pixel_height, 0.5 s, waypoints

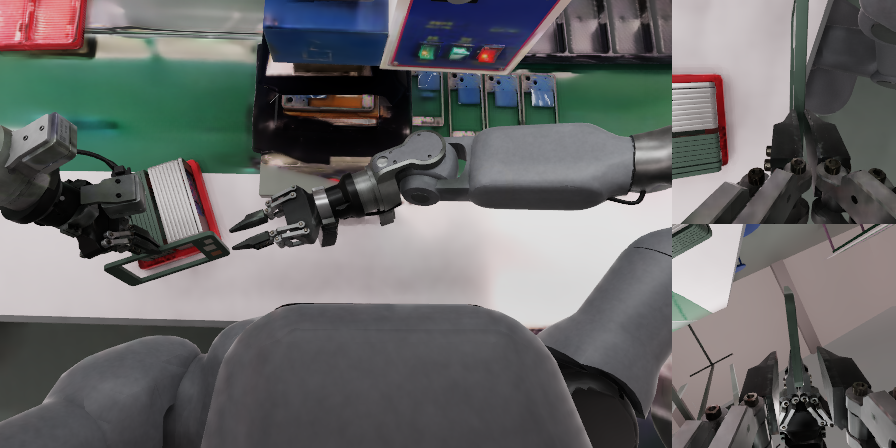R -147 631 93, -94 10 -32, 28 -32 -91, 29. L -254 600 72, 34 91 -22, 27 -32 -91, 6. Camera 880, 0 98 18, 100 0 0

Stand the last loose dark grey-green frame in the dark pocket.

R248233250500501500505 L141236258503459509494
